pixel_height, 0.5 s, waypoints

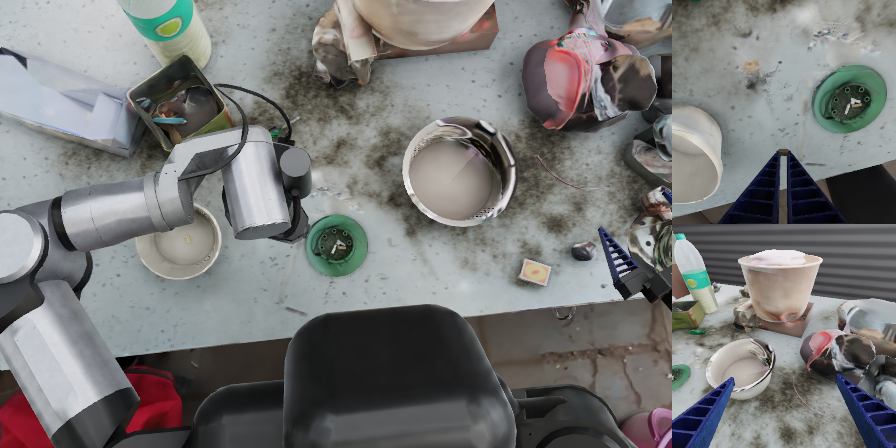R 410 769 151, -46 26 85, 88 -1 48, 103. L -101 920 151, 0 100 -1, 97 0 -24, 9. Camera 1026, 0 98 18, 100 0 0

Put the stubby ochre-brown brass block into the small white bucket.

L171241102501501500495
